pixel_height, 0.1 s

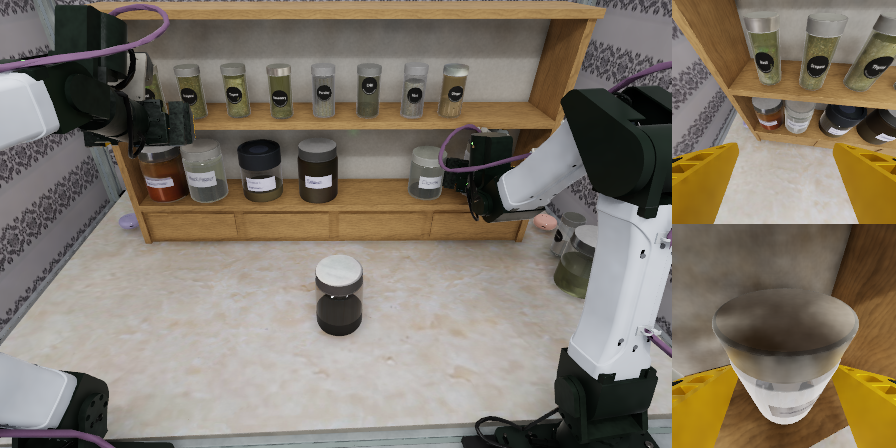R 308 376 741, 31 24 92, 95 -1 -31, 93. L -296 223 590, -13 48 87, 99 1 14, 92. Camera 530, 0 57 82, 100 0 0

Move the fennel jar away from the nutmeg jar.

R481176156498500500501 L149130307500500500501
